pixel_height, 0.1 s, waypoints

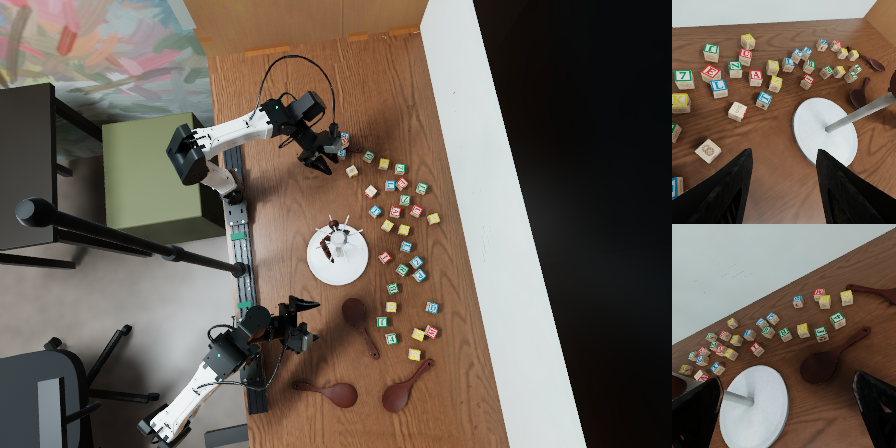R -57 997 -72, 90 43 13, -4 36 -93, 89. L -15 1035 367, 63 58 -52, -41 -33 -85, 49. Camera 1261, 0 98 18, 100 0 0

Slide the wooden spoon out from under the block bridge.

R318333238531531525501 L330145174532485529501
